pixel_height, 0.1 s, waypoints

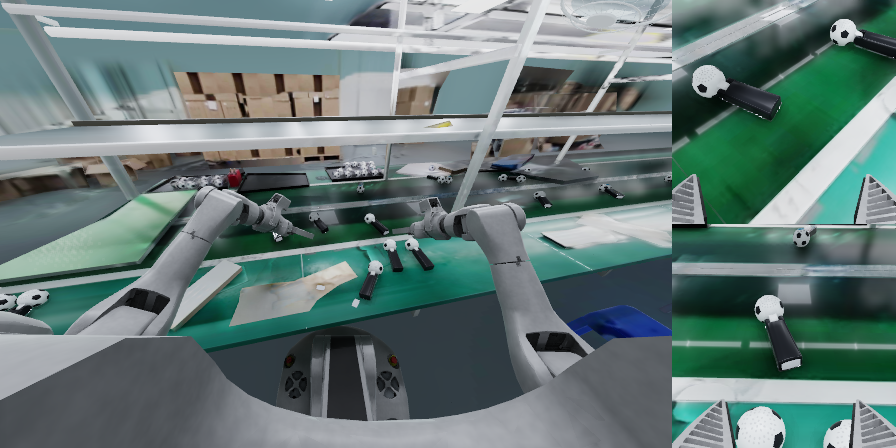R 292 457 649, -16 62 77, 98 -1 21, 91. L -154 467 657, 39 68 62, 83 3 -56, 119. Base. Camera 600, 0 55 84, 100 0 0

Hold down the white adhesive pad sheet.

R410235139497497499494 L301235126492516505500 B500500500
